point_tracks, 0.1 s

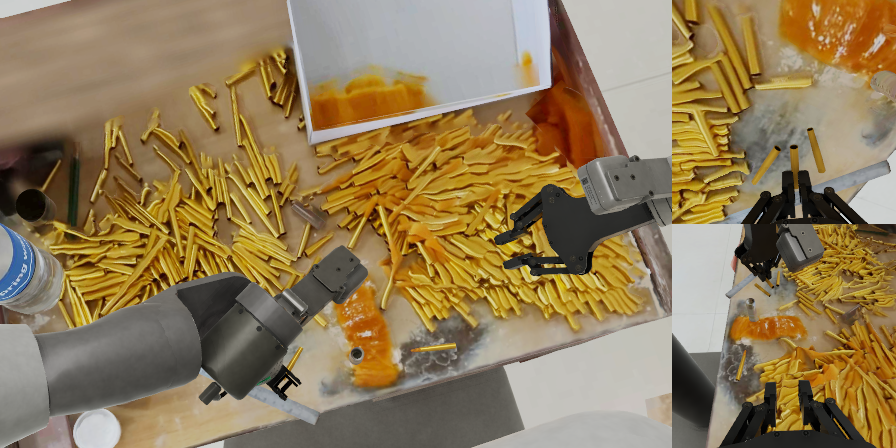R 172 26 887, -83 36 43, -29 -93 21, 19. L -75 153 971, 0 23 97, 72 67 -16, 4. Camera 993, 0 -22 -98
0: (629.0, 205.7, 0.836)
1: (517.2, 268.9, 0.883)
2: (504.1, 232.1, 0.891)
10: (256.0, 355.8, 0.854)
11: (274.0, 374.0, 0.969)
12: (258.0, 358.2, 0.973)

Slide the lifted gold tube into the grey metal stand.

0: (619.4, 204.8, 0.838)
1: (509.2, 270.3, 0.883)
2: (495.5, 234.1, 0.891)
10: (257.8, 351.7, 0.830)
11: (280.2, 363.6, 0.946)
12: (266.9, 350.1, 0.949)
